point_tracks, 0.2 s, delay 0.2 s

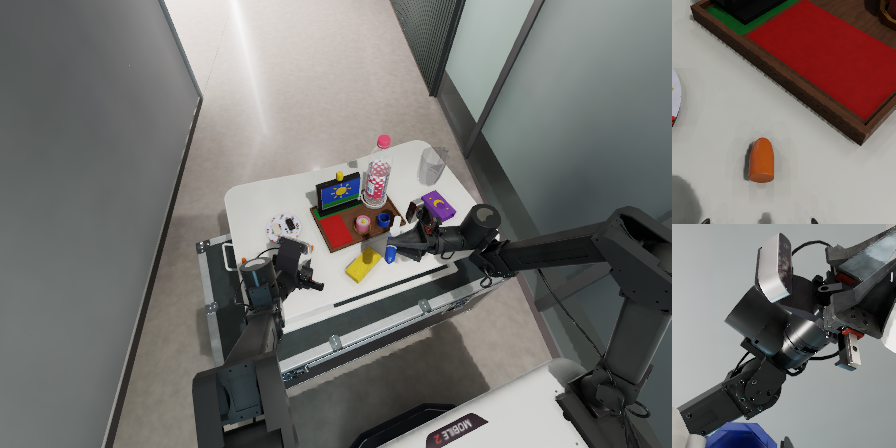R 122 46 642, -99 9 -8, -2 56 83, 22. L -85 91 748, 32 -38 87, 93 29 -21, 33. Camera 709, 0 -56 -83
0: (445.2, 240.1, 0.652)
1: (393.8, 240.4, 0.625)
2: (390.5, 250.0, 0.660)
10: (279.3, 286.9, 0.644)
11: (311.9, 263.4, 0.742)
12: (292.9, 256.7, 0.754)

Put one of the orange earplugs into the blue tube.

0: (445.2, 240.1, 0.652)
1: (393.0, 243.0, 0.634)
2: (391.3, 247.5, 0.651)
10: (278.8, 287.2, 0.646)
11: (311.0, 263.6, 0.745)
12: (291.9, 256.6, 0.755)
